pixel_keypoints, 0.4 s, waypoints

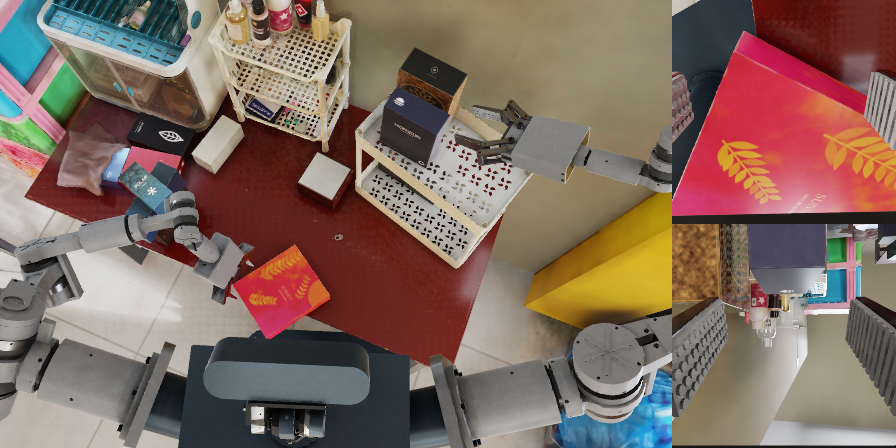R 245 -182 988, -78 -35 52, -54 79 -29, 61. L -229 136 1310, 16 36 92, 45 -86 26, 80. Camera 1334, 0 -33 -94

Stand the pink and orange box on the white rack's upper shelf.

R695378498644327500621378499 L386553462415545466393605464
